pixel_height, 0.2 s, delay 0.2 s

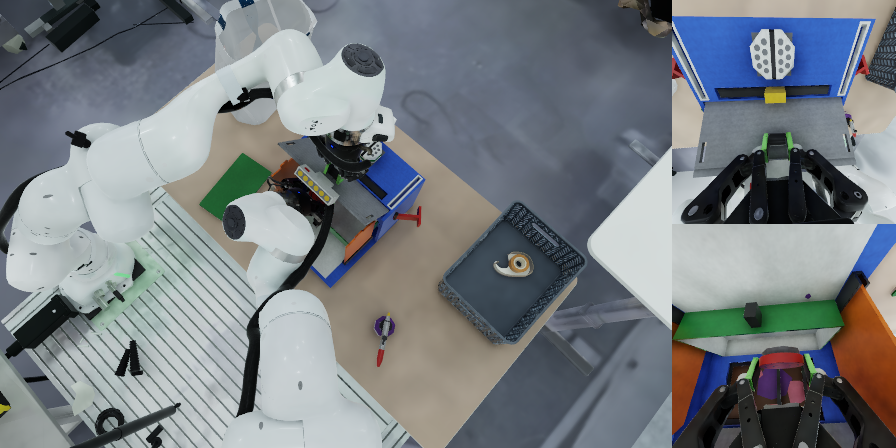R -38 1092 403, 45 79 42, -69 1 73, 64. L 0 925 398, -12 98 -12, 71 0 -70, 27. Camera 1183, 0 96 29, 100 0 0

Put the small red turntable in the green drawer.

R323195062500496500460 L335173258500500500474
